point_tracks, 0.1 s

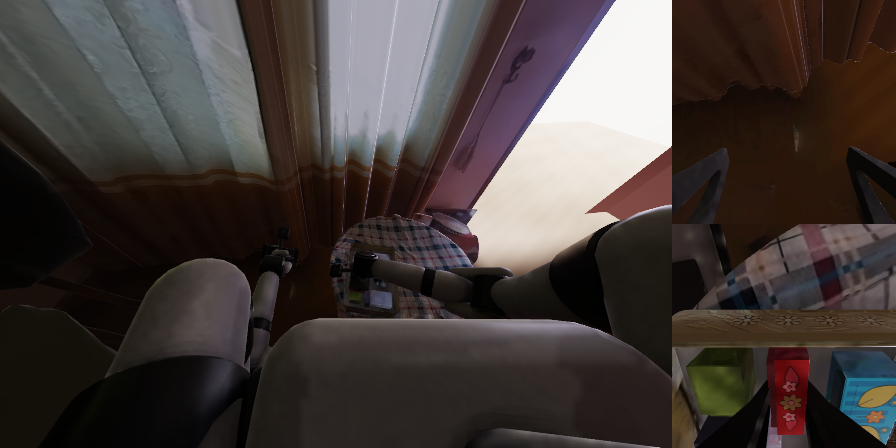R 86 242 731, -1 70 71, 15 -70 69, 23. L -223 117 784, -14 -3 99, 97 18 14, 89. Base. Camera 722, 0 -70 -72
0: (361.4, 269.9, 0.645)
1: (357.7, 291.4, 0.716)
2: (358.4, 281.1, 0.746)
10: (277.6, 257.9, 0.666)
11: (295.6, 254.0, 0.792)
12: (269.1, 249.8, 0.777)
base: (0.000, 0.000, 0.000)

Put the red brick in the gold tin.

0: (361.5, 269.9, 0.646)
1: (357.8, 290.9, 0.718)
2: (358.5, 281.5, 0.745)
10: (277.6, 257.9, 0.666)
11: (295.7, 254.0, 0.792)
12: (269.0, 249.8, 0.777)
base: (0.000, 0.000, -0.001)
